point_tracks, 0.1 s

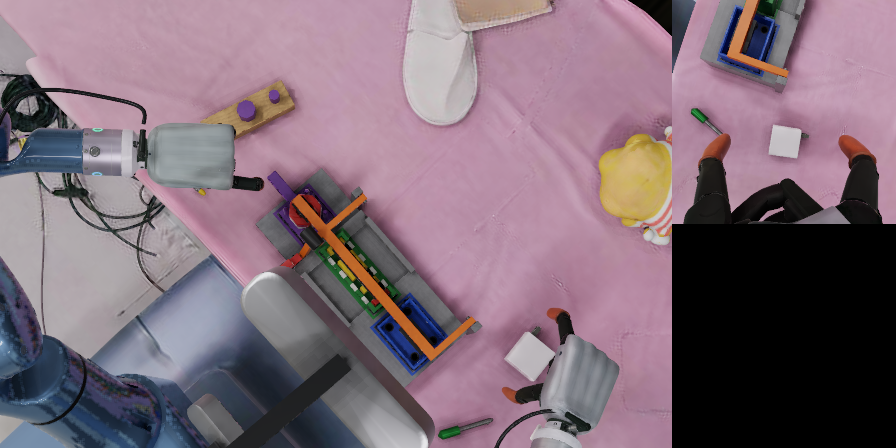R 253 169 1224, -22 -7 97, 50 -86 5, 104, tips 30 70 137, 23 165 137, 4 69 73, -14 77 67, -33 79 67. L -141 -57 1243, 32 15 94, 94 6 -33, 53, tips -17 86 127, -3 132 151, 7 71 81, 25 77 72, 45 80 77. Camera 1374, 0 -15 -99
0: (573.3, 374.4, 1.108)
1: (506.9, 395.4, 1.221)
2: (553.6, 312.6, 1.228)
3: (0.030, 0.070, 0.137)
4: (0.023, 0.165, 0.137)
5: (0.004, 0.069, 0.073)
6: (-0.014, 0.077, 0.067)
7: (-0.033, 0.079, 0.067)
10: (187.4, 161.7, 1.131)
11: (254.6, 182.2, 1.231)
12: (204.8, 179.8, 1.255)
13: (-0.017, 0.086, 0.127)
14: (-0.003, 0.132, 0.151)
15: (0.007, 0.071, 0.081)
16: (0.025, 0.077, 0.072)
17: (0.045, 0.080, 0.077)

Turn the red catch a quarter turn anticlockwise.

0: (573.2, 374.5, 1.108)
1: (506.9, 395.2, 1.221)
2: (553.5, 312.8, 1.228)
10: (204.4, 187.9, 1.135)
11: (265.3, 210.1, 1.238)
12: (217.9, 198.4, 1.260)
